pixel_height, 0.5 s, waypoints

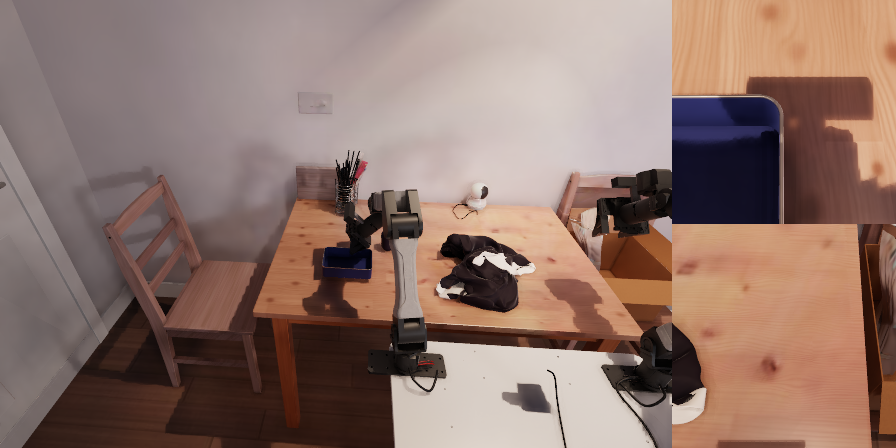R 812 619 879, 3 69 72, 100 0 -4, 74. L 63 805 1031, -70 71 7, 8 -2 100, 1. Camera 852, 0 55 83, 100 0 0

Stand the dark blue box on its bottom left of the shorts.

R608235232 L354257026496500504499
